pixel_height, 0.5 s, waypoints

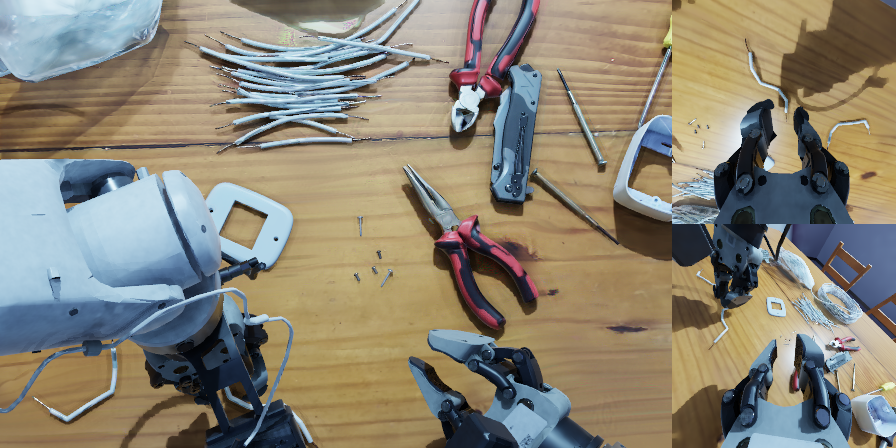R 73 789 47, -73 25 64, 53 -39 76, 24. L -95 858 27, 15 94 -32, -91 1 -41, 25. Camera 902, 0 98 19, 100 0 0

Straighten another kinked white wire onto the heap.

R430351113499501501501 L222380041500502501501
